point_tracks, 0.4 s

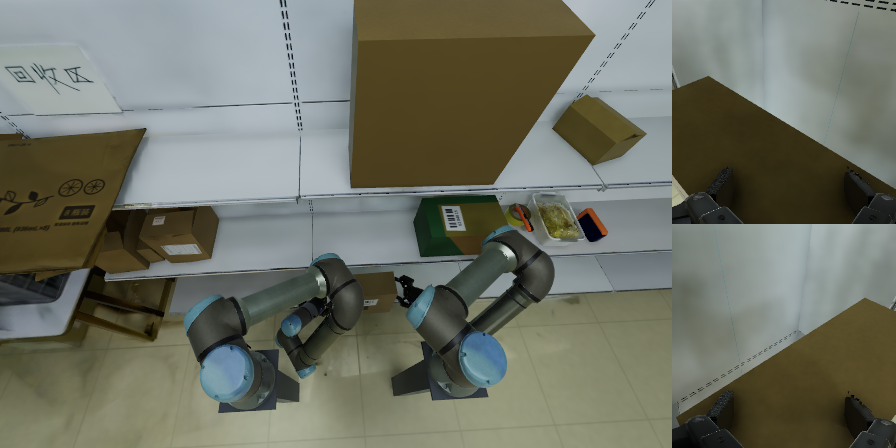R 277 303 1410, -66 -15 74, 7 96 26, 88. L -16 326 1398, 54 -26 80, -6 -96 -27, 88. Camera 1757, -1 -53 -85
0: (415.3, 295.6, 1.321)
1: (393.7, 277.0, 1.396)
2: (394.0, 297.4, 1.423)
10: (317.8, 304.6, 1.302)
11: (331.9, 282.2, 1.384)
12: (333.4, 302.6, 1.413)

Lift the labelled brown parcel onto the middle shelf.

0: (421.1, 298.2, 1.304)
1: (399.1, 279.0, 1.379)
2: (399.0, 299.6, 1.406)
10: (322.8, 305.7, 1.288)
11: (337.4, 283.2, 1.368)
12: (338.6, 303.8, 1.397)
